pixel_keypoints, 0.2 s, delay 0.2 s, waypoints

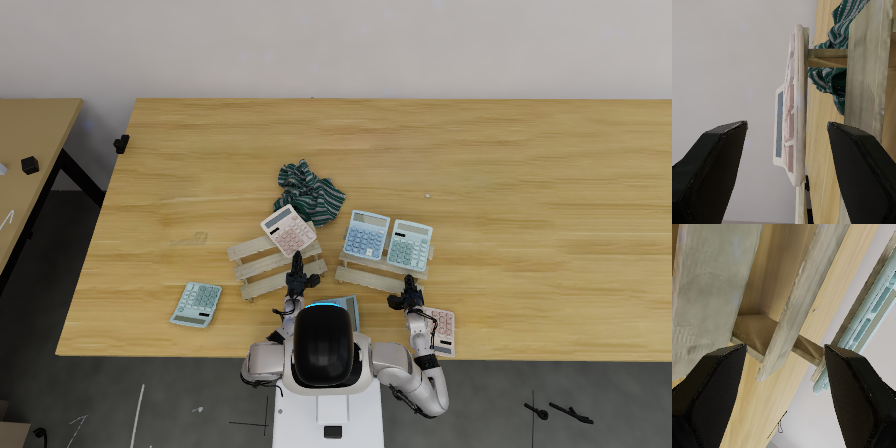R 232 184 1159, 8 -49 87, -26 -85 -45, 45. L -118 103 1174, 4 -87 50, 0 50 87, 46. Camera 1192, 0 -51 -86

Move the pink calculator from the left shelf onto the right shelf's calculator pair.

R577627500575602502572573498 L460590515465545518462529513
